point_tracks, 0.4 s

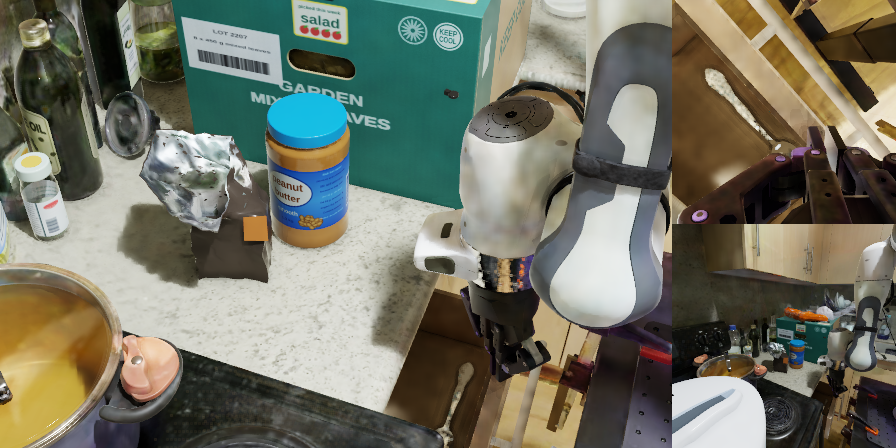R 187 161 931, 12 73 67, 44 56 -70, 9. Camera 740, 0 -75 -67
0: (503.9, 295.1, 0.850)
1: (494.9, 358.5, 0.941)
2: (509.9, 376.1, 0.921)

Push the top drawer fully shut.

0: (535.1, 310.0, 0.840)
1: (546.2, 381.0, 0.918)
2: (544.3, 395.4, 0.903)
